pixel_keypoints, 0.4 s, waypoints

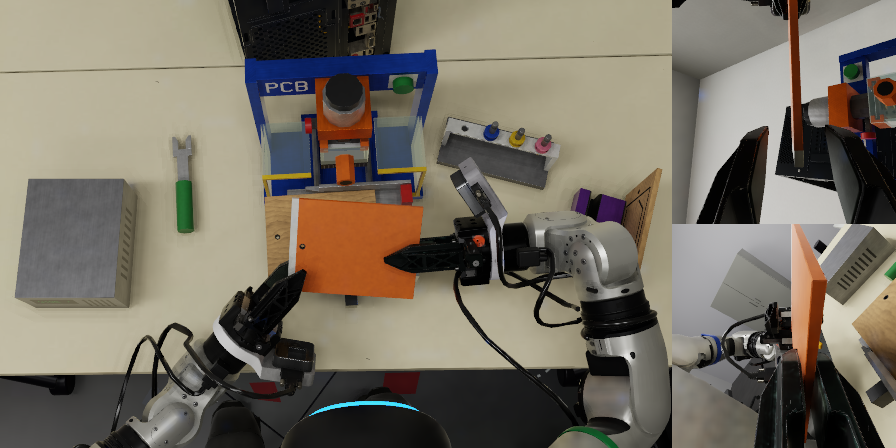R 60 34 784, -99 9 4, 1 -34 94, 4. L -39 49 791, 64 -72 -27, 0 -34 94, 33. Camera 938, 0 -28 -96

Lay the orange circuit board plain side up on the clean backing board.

R677534500560556503558545497 L393688499465564479463576519
